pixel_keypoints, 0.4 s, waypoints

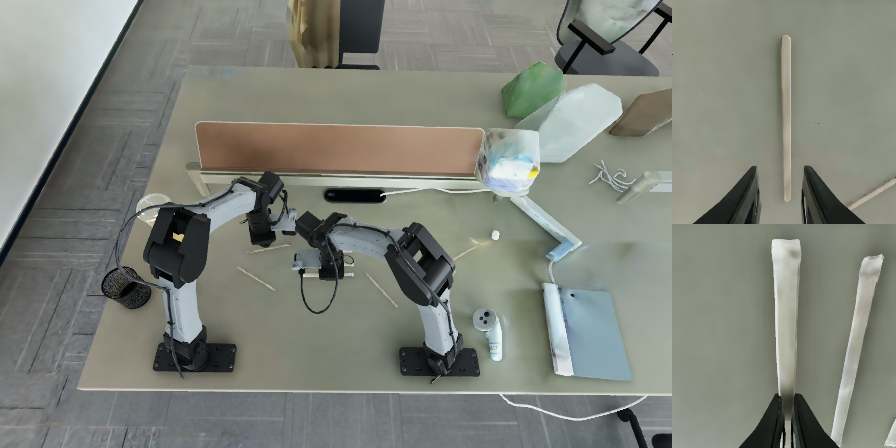R -15 141 1035, -2 52 85, -3 -85 52, 8. L -209 48 1070, -2 51 86, 21 84 -49, 27. Camera 992, 2 -52 -86

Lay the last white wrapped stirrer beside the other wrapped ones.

R495551517496583517496575513 L427503533433545527431522531
